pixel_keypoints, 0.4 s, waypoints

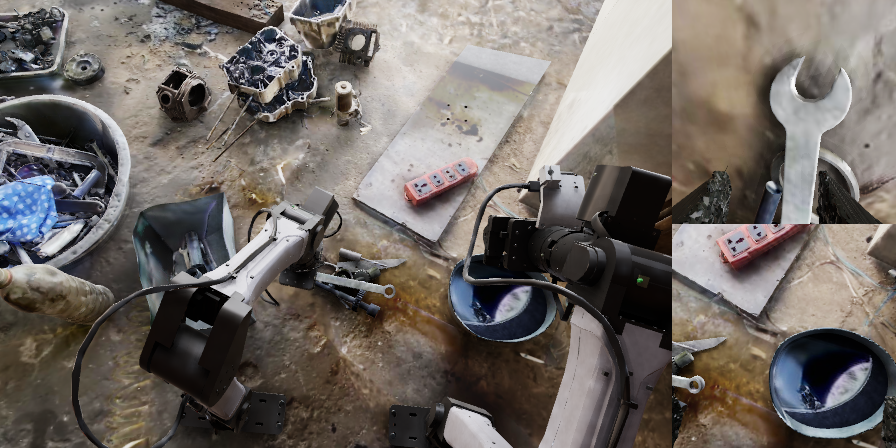R 271 19 583, 2 -13 99, 100 7 -1, 94. L -69 109 843, -3 44 90, 21 -88 44, 42. Camera 865, 1 -39 -92

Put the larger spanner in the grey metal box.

R727544500 L467547535473555529467591536
